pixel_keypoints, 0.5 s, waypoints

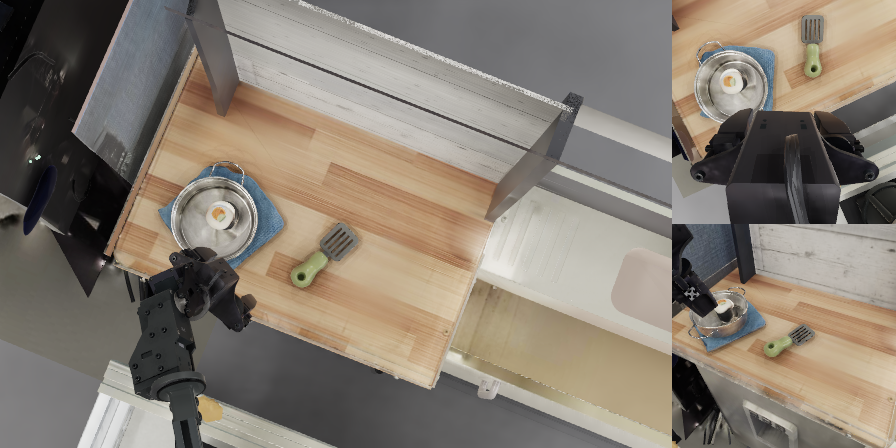R -116 61 1229, 23 -10 97, 68 73 -8, 55. Camera 1351, 0 -12 -99

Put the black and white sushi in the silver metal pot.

done
